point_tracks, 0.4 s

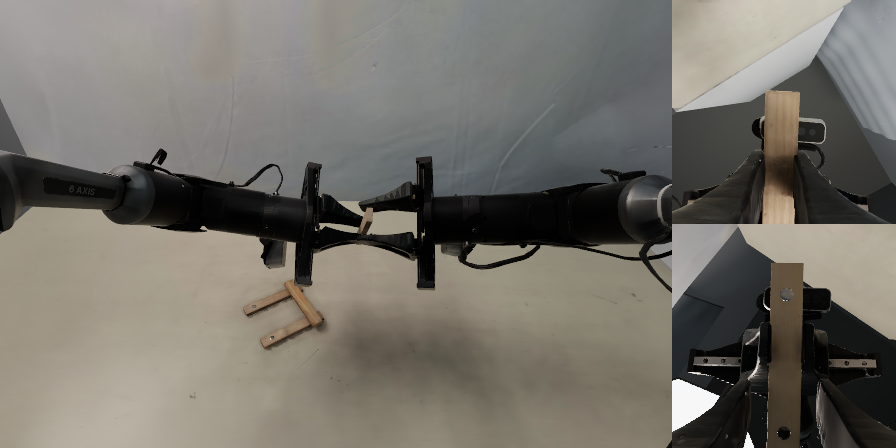R 42 -1 448, -94 4 33, -7 95 -31, 40. L 30 9 478, 95 15 27, 6 -95 32, 17. Camera 507, 2 -78 -63
0: (469.6, 219.7, 0.409)
1: (370.1, 201.6, 0.457)
2: (368.1, 246.1, 0.439)
10: (269.5, 216.8, 0.446)
11: (358.5, 217.8, 0.484)
12: (357.4, 243.4, 0.472)

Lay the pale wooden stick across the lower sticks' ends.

0: (512.7, 215.6, 0.403)
1: (410.4, 194.9, 0.462)
2: (407.0, 238.6, 0.445)
10: (272.5, 228.3, 0.445)
11: (358.4, 248.4, 0.482)
12: (355.7, 262.3, 0.475)
